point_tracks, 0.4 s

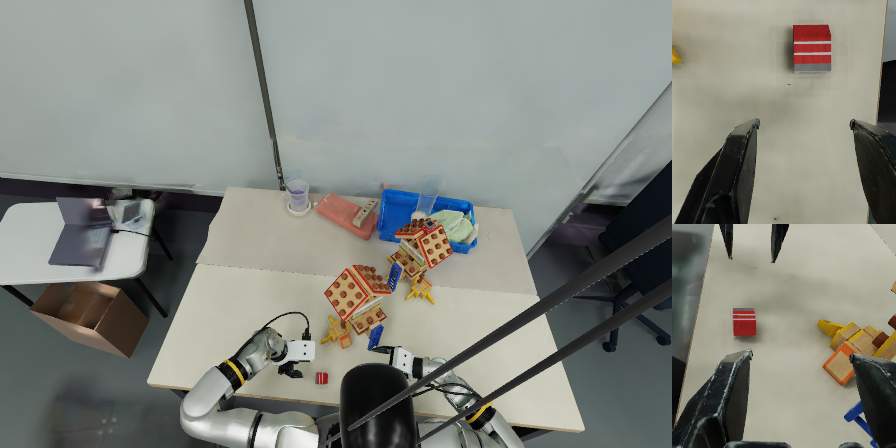R 95 357 874, -90 3 43, 20 -85 49, 50. L -92 383 906, 45 60 67, -3 75 -66, 43. Camera 1016, 3 -66 -75
0: (419.0, 368.4, 0.823)
1: (370.3, 375.7, 0.857)
2: (374.4, 347.5, 0.892)
10: (276.6, 350.6, 0.826)
11: (300.6, 378.5, 0.885)
12: (302.8, 354.3, 0.927)

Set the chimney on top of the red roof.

0: (395.8, 370.6, 0.852)
1: (351.6, 386.1, 0.878)
2: (353.3, 358.6, 0.921)
10: (276.0, 350.0, 0.825)
11: (300.3, 378.1, 0.884)
12: (302.3, 353.5, 0.926)
